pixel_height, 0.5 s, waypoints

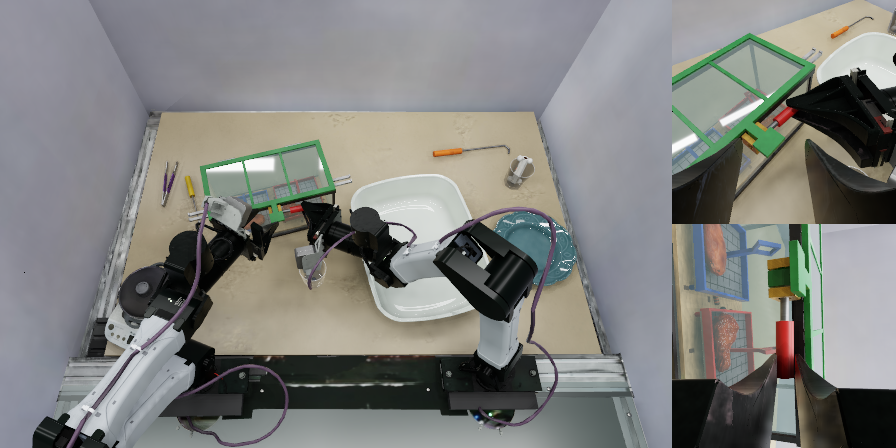R -69 837 483, -89 15 43, -4 -97 26, 14. L -144 757 419, 54 9 84, 84 1 -54, 50. Camera 976, 0 88 47, 100 0 0

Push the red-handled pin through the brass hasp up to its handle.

R297210139499500499486 L264218218500499499499
